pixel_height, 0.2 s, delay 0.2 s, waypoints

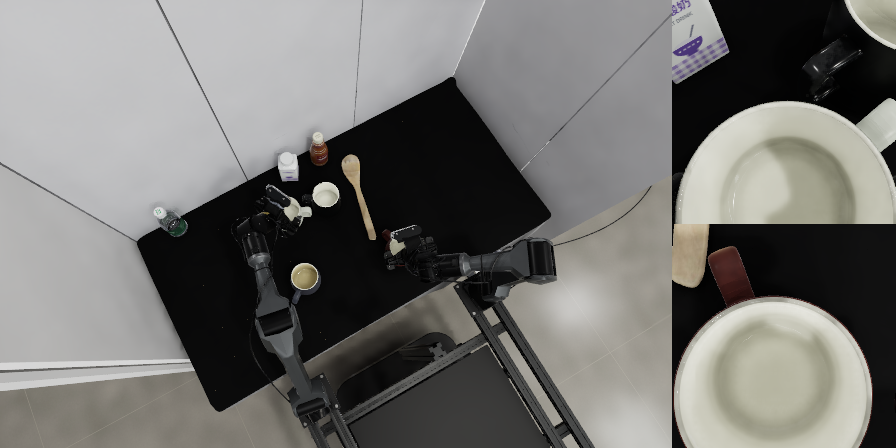R 207 1326 309, -13 89 44, 95 -2 32, 99. L -148 1321 425, 32 80 50, 83 1 -56, 87. Camera 1414, 0 96 28, 100 0 0

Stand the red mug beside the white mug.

R402248071500501502471 L288211086499501499483
